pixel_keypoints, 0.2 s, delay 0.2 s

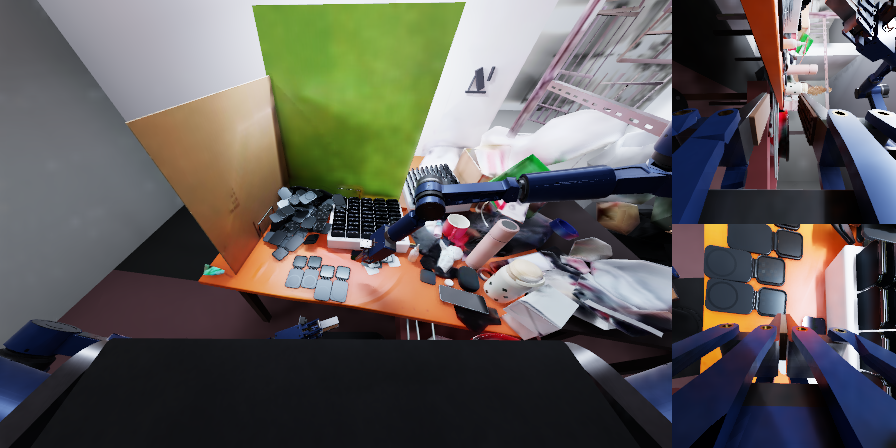R 86 127 683, -39 49 78, 16 -80 59, 0. L -7 327 621, 95 -24 21, -1 -68 -73, 30. Base. Camera 682, 0 -68 -73

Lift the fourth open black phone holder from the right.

R524535614509555602510549600 L462667500498643494498652506 B500500500
